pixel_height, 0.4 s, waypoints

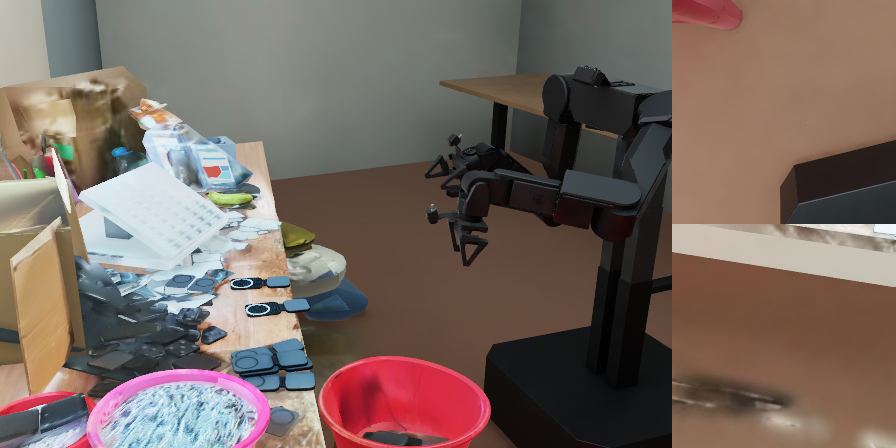R 292 639 2123, -88 38 -30, -34 -4 94, 99. L 299 686 1673, -14 99 -1, -9 0 100, 88. Base. Camera 793, 0 34 94, 100 0 0

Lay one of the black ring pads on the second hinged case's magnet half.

R441168191494500506500 L458247126501501484499 B500500499
